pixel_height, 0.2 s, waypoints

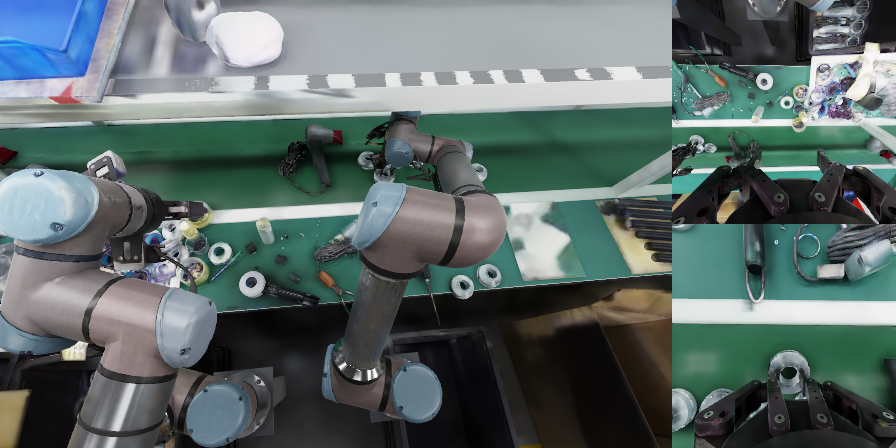R 224 918 633, 0 100 -1, -100 0 -9, 33. L -300 561 276, -7 90 44, -100 -3 -9, 87. Camera 968, 4 91 42, 100 -5 0

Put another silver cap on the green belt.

R384172035500500500522 L172212408500500500501
